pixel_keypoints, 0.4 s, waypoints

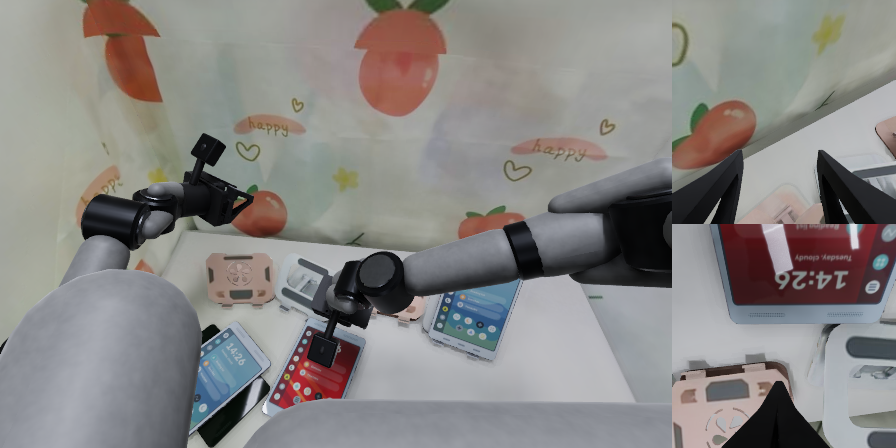R 22 176 644, 9 52 85, -92 -28 27, 0. L -189 -57 651, 52 -15 84, 80 43 -42, 47. Base. Camera 675, 0 -71 -71

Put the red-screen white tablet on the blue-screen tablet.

R510605534526637527505625537 L350464500415466502394448498 B500500500
